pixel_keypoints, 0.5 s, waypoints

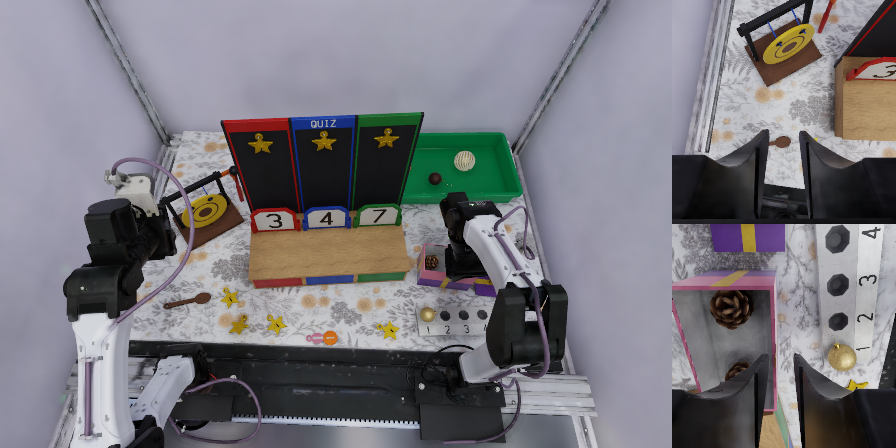R 294 121 963, 37 53 77, -12 84 -52, 24. L -348 19 794, -9 -41 91, 99 -8 6, 28. Camera 999, 1 -51 -86

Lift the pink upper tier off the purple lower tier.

R610542520616565517617585522 L308558500340513500319516501
